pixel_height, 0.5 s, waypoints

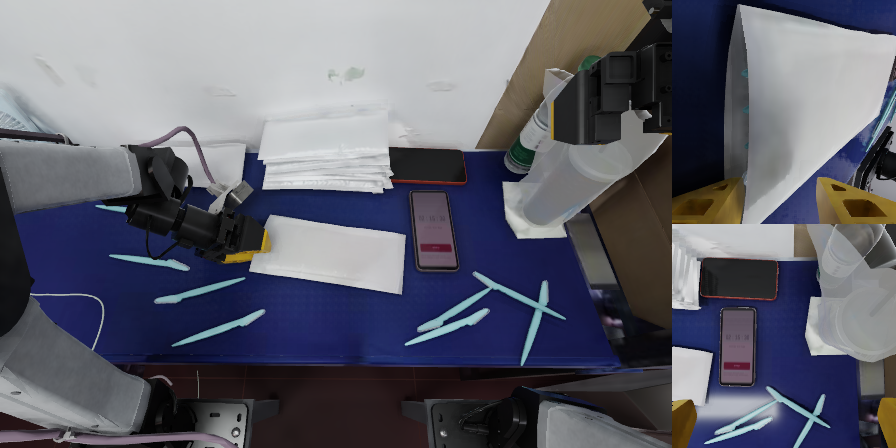R 271 242 230, -1 88 47, 100 0 1, 94. L -137 514 213, 75 66 -7, 66 -75 -4, 35. Camera 541, -1 89 45, 100 1 0

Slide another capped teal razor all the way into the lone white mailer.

R619123300500500500500 L243242057509510503501
